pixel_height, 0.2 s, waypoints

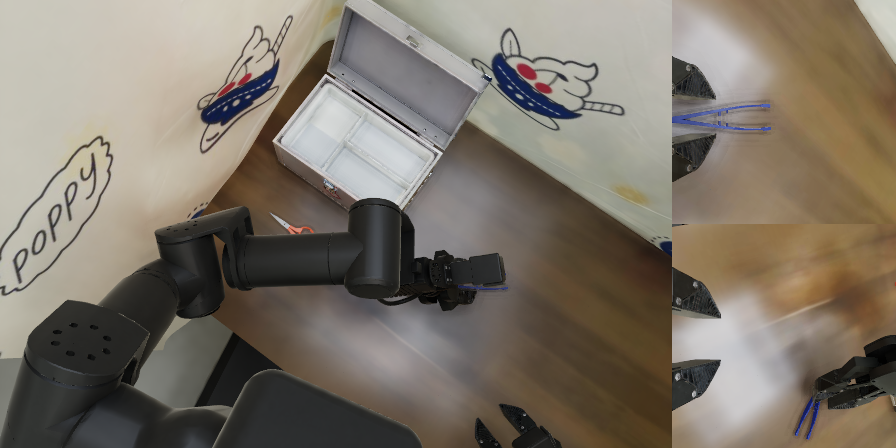R 258 972 -117, -25 85 47, 86 -2 50, 39. L 239 1060 109, 56 83 5, 8 0 -100, 33. Camera 1085, 0 98 20, 100 0 0

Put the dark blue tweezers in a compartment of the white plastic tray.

R497418113499499501501 L466283019500500500467
